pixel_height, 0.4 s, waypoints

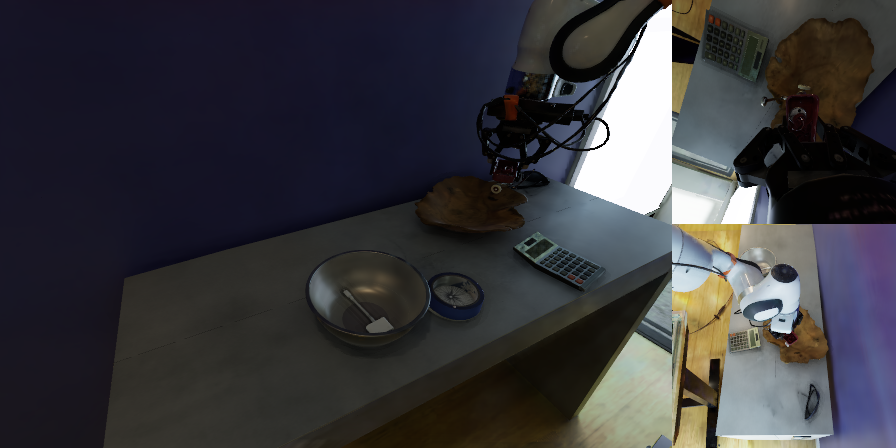R 389 306 713, -1 100 1, -87 -1 50, 50. Camera 436, -1 53 85, 100 2 0

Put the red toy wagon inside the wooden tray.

R477184099498503498460
